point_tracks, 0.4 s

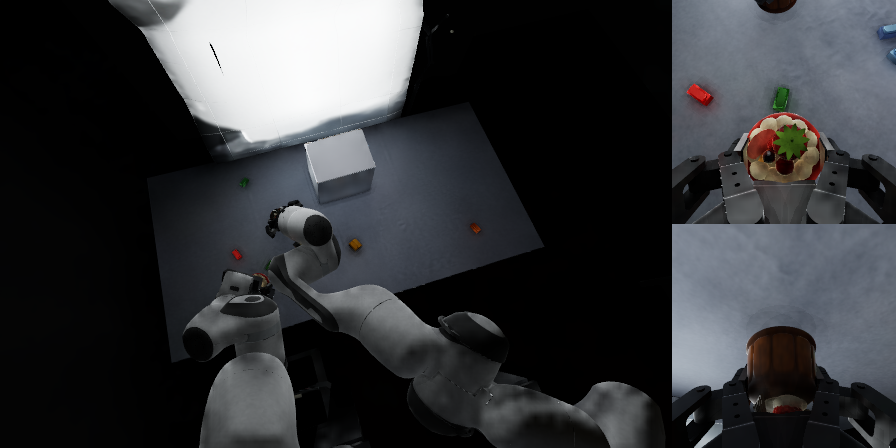R -185 -25 1008, -44 -12 89, -64 73 -22, 44. L -223 173 914, 11 -16 98, 97 24 -7, 53. Camera 1009, 0 -32 -95
0: (289.3, 220.4, 0.901)
1: (284.4, 208.8, 1.015)
2: (270.5, 223.6, 1.001)
10: (241.6, 300.6, 0.796)
11: (270.3, 287.4, 0.912)
12: (246.0, 280.9, 0.917)

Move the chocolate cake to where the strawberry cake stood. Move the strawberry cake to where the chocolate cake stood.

0: (291.8, 214.4, 0.927)
1: (282.5, 209.2, 1.037)
2: (277.4, 214.5, 1.031)
10: (241.7, 300.6, 0.796)
11: (263.7, 285.6, 0.913)
12: (252.8, 282.7, 0.915)
